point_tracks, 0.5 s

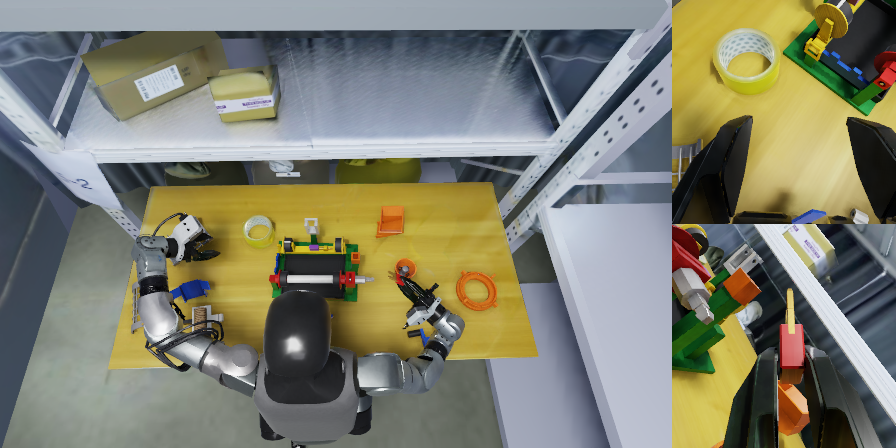R 176 152 1001, -73 -66 18, 48 -68 -55, 12. L -331 58 997, 63 -1 78, 57 69 -45, 55. Camera 1116, 2 -46 -89
0: (436.5, 312.6, 0.980)
1: (398.3, 284.4, 1.010)
2: (405.2, 277.3, 0.993)
10: (167.6, 248.2, 0.904)
11: (217.7, 255.8, 0.980)
12: (205.9, 235.8, 1.014)

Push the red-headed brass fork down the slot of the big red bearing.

0: (430.6, 296.7, 0.958)
1: (387.9, 277.3, 1.003)
2: (389.4, 272.5, 0.990)
10: (167.6, 248.1, 0.904)
11: (217.5, 255.7, 0.981)
12: (205.9, 235.8, 1.014)
